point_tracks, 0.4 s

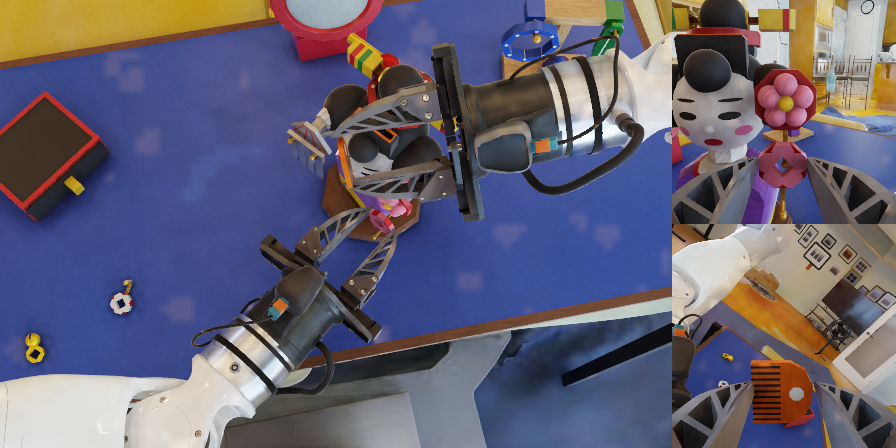R 18 -57 604, -97 20 14, -24 -91 -33, 37. L 40 5 745, 66 -69 30, 75 62 -23, 29. Camera 1036, 0 -34 -94
0: (498.8, 125.3, 0.588)
1: (364.4, 188.2, 0.614)
2: (349.0, 124.2, 0.595)
10: (296.7, 311.7, 0.709)
11: (392.8, 243.3, 0.740)
12: (356.7, 213.8, 0.751)

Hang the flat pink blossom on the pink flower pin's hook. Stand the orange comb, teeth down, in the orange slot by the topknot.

0: (498.8, 125.0, 0.588)
1: (359.4, 167.5, 0.607)
2: (354.1, 145.2, 0.601)
10: (301.1, 307.6, 0.715)
11: (385.6, 231.0, 0.749)
12: (371.1, 219.2, 0.753)
